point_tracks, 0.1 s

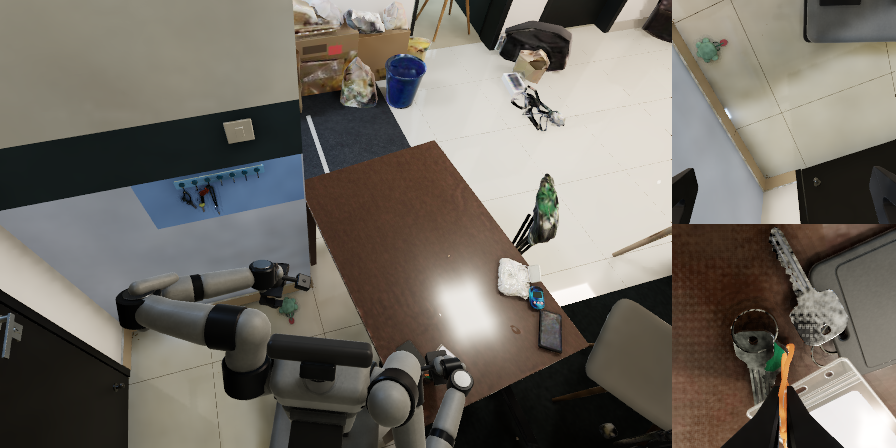R 330 503 1337, -2 55 83, -15 -82 55, 4. L -184 214 1243, -1 57 82, -10 82 -57, 89. Camera 1406, 2 -56 -83
0: (442.7, 364.4, 1.237)
1: (435.1, 377.4, 1.330)
2: (433.1, 370.2, 1.343)
10: (272.3, 274.8, 1.144)
11: (273.7, 309.1, 1.212)
12: (280.2, 277.0, 1.274)

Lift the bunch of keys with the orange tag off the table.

0: (444.1, 364.5, 1.227)
1: (436.4, 377.4, 1.321)
2: (434.6, 371.2, 1.332)
